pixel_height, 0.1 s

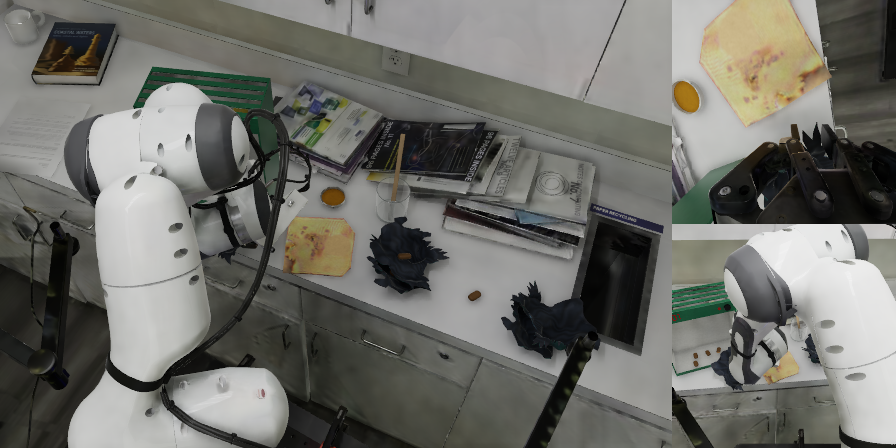R -157 1150 820, 15 97 19, -59 24 -77, 30. Camera 1227, 0 80 60, 100 0 0

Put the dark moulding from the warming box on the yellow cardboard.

R276254091500512499470
